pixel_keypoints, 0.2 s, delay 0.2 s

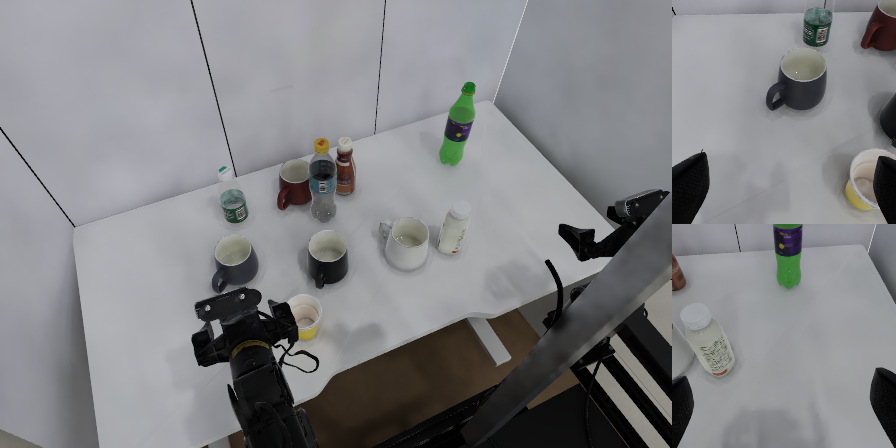R 446 -3 829, -34 -36 87, 93 -29 24, 100. L -148 147 738, -29 -22 93, 93 -30 22, 93. Camera 921, 0 -59 -81

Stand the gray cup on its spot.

L409634576435591565379615577
